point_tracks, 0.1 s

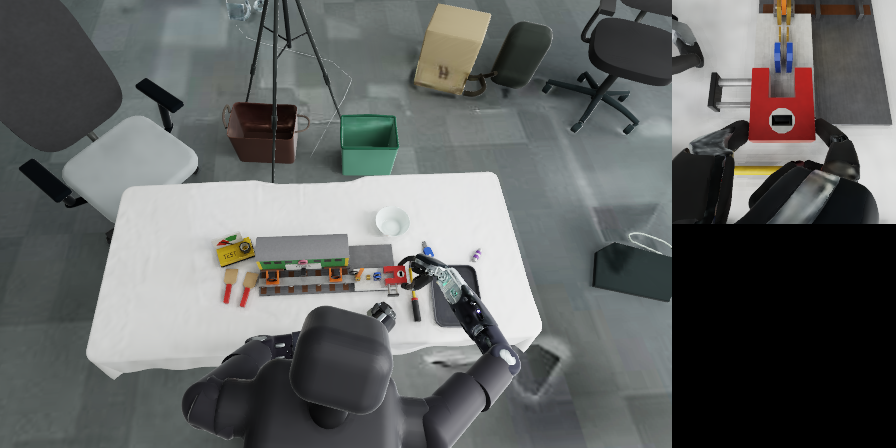R 210 159 1210, -63 39 67, -6 -89 46, 55, tips 17 4 126, 21 86 147, 6 39 86, -11 34 83, -29 33 81. L 141 245 1173, 13 -64 76, 91 -23 -34, 0, tips -34 22 128, -30 57 142, -11 34 85, 6 36 82, 22 39 80. Camera 1197, 2 -46 -89
0: (432.4, 261.9, 1.129)
1: (403.8, 285.4, 1.193)
2: (400.6, 263.0, 1.227)
3: (0.017, 0.004, 0.126)
4: (0.021, 0.086, 0.147)
5: (0.006, 0.039, 0.086)
6: (-0.011, 0.034, 0.083)
7: (-0.029, 0.033, 0.081)
10: (380.1, 337.1, 1.082)
11: (384.8, 303.0, 1.170)
12: (378.6, 304.0, 1.177)
13: (-0.034, 0.022, 0.128)
14: (-0.030, 0.057, 0.142)
15: (-0.011, 0.034, 0.085)
16: (0.006, 0.036, 0.082)
17: (0.022, 0.039, 0.080)

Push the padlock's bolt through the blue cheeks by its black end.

0: (430.6, 261.9, 1.130)
1: (401.2, 278.3, 1.204)
2: (400.0, 269.9, 1.217)
